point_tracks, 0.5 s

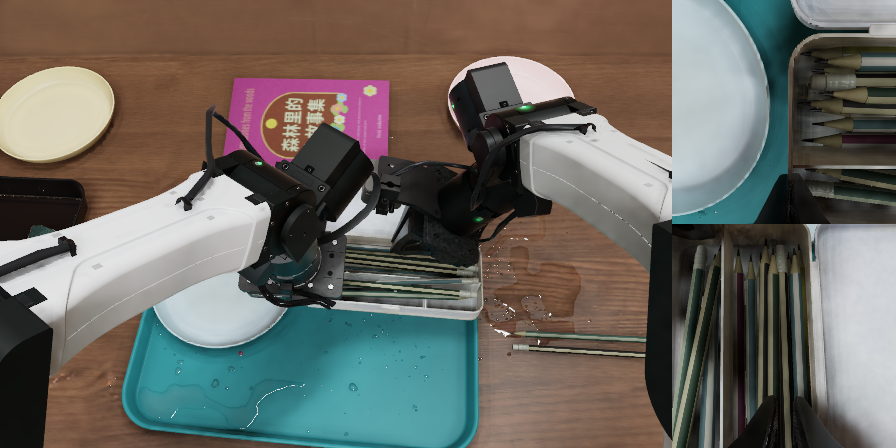R 75 23 717, -51 41 75, 12 -83 54, 10. L -39 64 710, 4 31 95, 100 7 -6, 2. Camera 729, -4 -52 -85
0: (473.3, 197.0, 0.627)
1: (401.1, 255.4, 0.709)
2: (402.8, 233.2, 0.725)
10: (290.4, 252.9, 0.595)
11: (311.4, 282.0, 0.709)
12: (291.9, 280.5, 0.710)

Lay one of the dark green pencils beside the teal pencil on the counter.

0: (470.0, 199.6, 0.625)
1: (396.9, 258.3, 0.706)
2: (398.6, 236.7, 0.722)
10: (290.3, 252.9, 0.595)
11: (310.3, 281.9, 0.709)
12: (292.6, 280.5, 0.710)
